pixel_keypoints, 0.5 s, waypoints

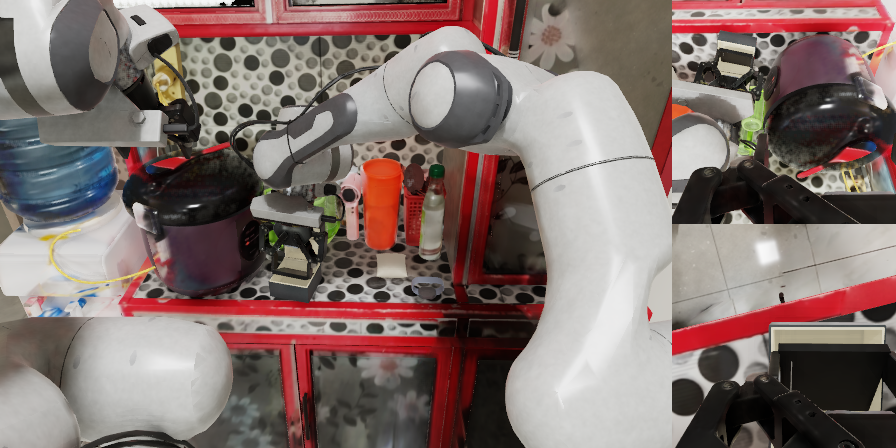R -94 102 1084, -7 94 33, -96 -16 24, 75. L -258 -101 747, 5 46 88, -100 -1 6, 88. Camera 714, -3 -85 -53

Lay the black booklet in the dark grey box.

R458493505469575511445569503
